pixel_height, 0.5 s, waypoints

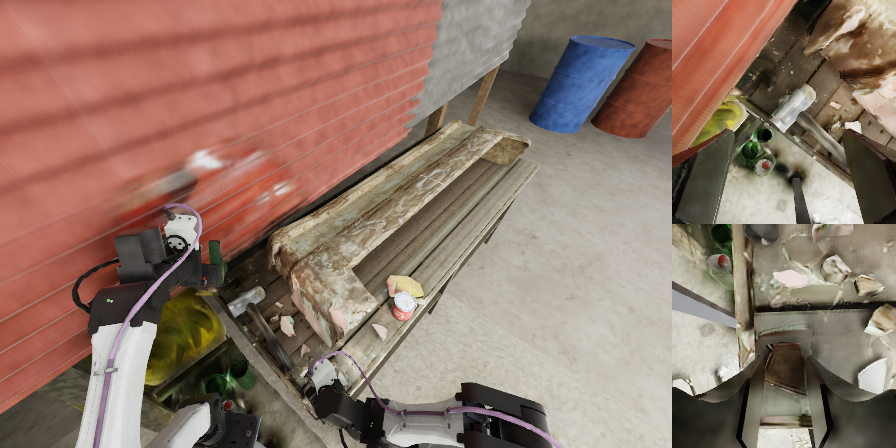R -31 850 189, -56 61 55, 72 3 69, 33. L -306 546 391, 8 53 84, 100 0 -10, 87. Camera 869, 1 71 70, 100 -1 0

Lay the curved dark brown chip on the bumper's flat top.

R322394047500500500496 L206265323
